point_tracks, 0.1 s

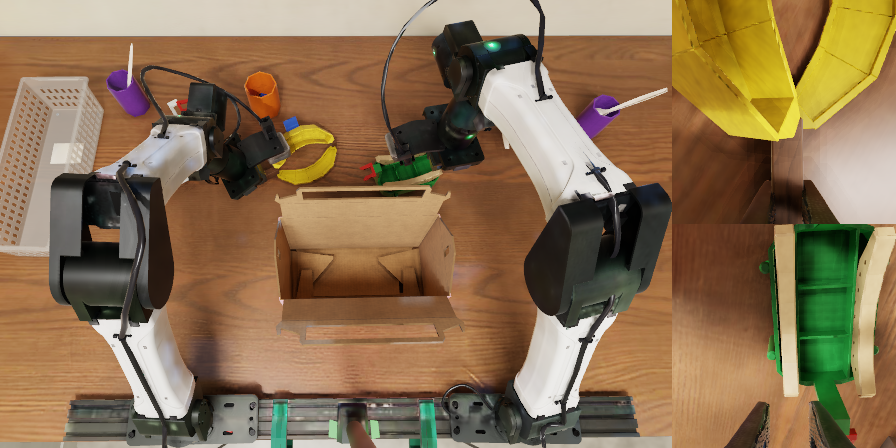R 167 -106 743, -9 33 94, -24 -92 30, 20. L -146 -89 847, 35 13 93, 47 83 -29, 12. Camera 788, 1 -33 -94
0: (461.3, 121.5, 0.631)
1: (439.4, 171.2, 0.737)
2: (432.0, 150.4, 0.749)
10: (222.5, 161.2, 0.735)
11: (262.9, 184.1, 0.842)
12: (255.9, 170.8, 0.851)

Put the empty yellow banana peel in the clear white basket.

0: (461.4, 121.5, 0.631)
1: (439.4, 171.0, 0.738)
2: (432.2, 150.5, 0.749)
10: (222.5, 161.2, 0.735)
11: (261.6, 181.6, 0.844)
12: (257.2, 173.2, 0.850)
